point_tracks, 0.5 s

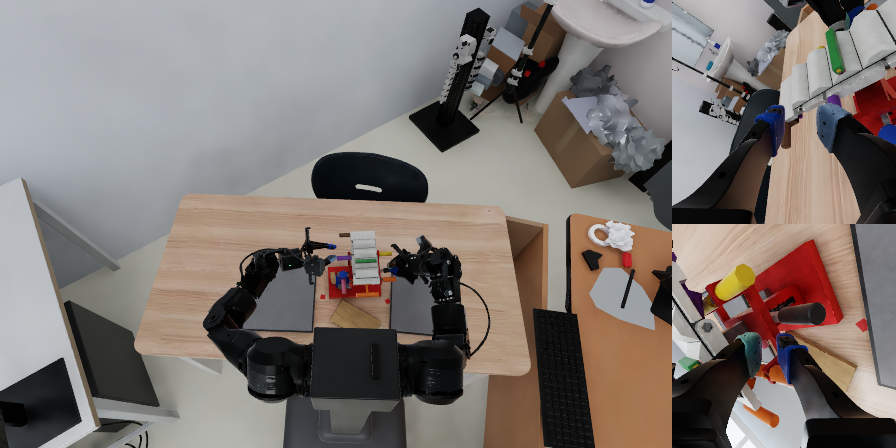R 170 126 1184, -60 17 78, 65 67 36, 8. L -9 80 1128, 93 -15 34, 4 95 30, 23. Camera 1246, -2 -47 -88
0: (424.5, 262.9, 1.090)
1: (390.3, 263.5, 1.179)
2: (395.9, 269.4, 1.189)
10: (291.8, 259.7, 1.087)
11: (333.1, 259.3, 1.134)
12: (332.4, 245.1, 1.122)

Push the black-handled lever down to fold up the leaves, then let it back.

0: (424.7, 266.5, 1.112)
1: (391.6, 267.5, 1.202)
2: (397.2, 273.4, 1.211)
10: (291.9, 260.4, 1.088)
11: (333.2, 260.2, 1.135)
12: (332.5, 245.9, 1.123)
